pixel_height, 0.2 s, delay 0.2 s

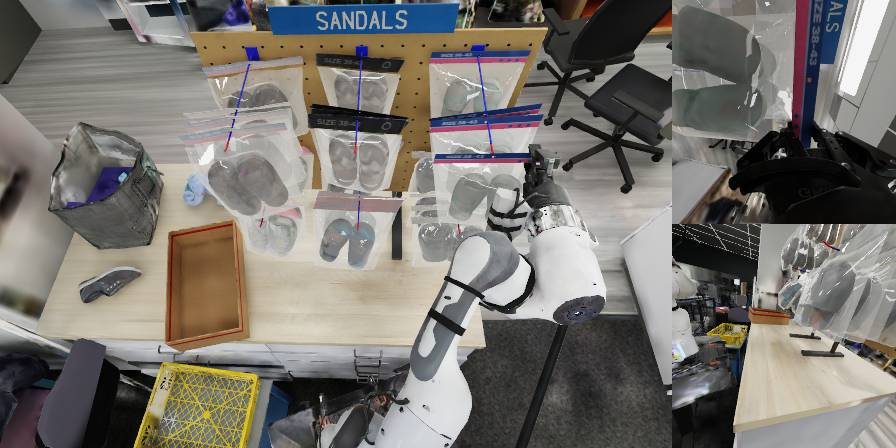R 350 645 507, 11 19 98, -5 -98 20, 35. Camera 1447, -6 87 49, 100 6 0

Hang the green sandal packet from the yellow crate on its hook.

R532153804501500500465
